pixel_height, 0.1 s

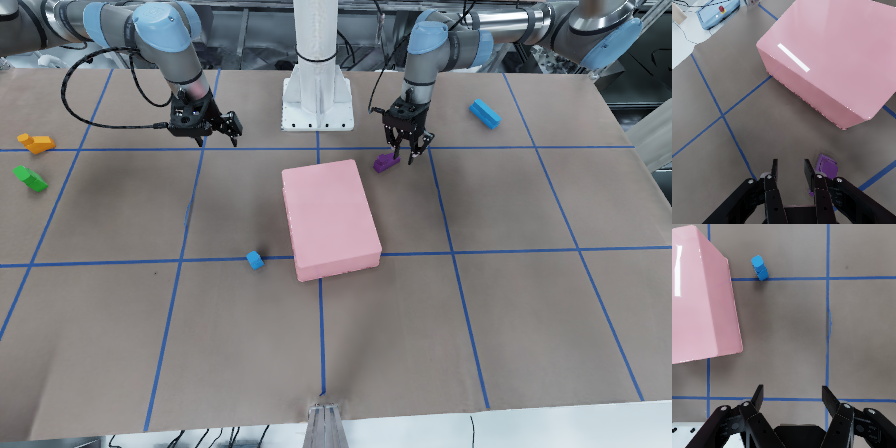R -290 617 517, 0 100 0, -100 0 -4, 87. L 228 656 523, 5 95 -31, -81 22 54, 43. Camera 789, 4 91 42, 100 -5 0

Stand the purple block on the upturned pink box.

R219144172500500500501 L394151089532535499501
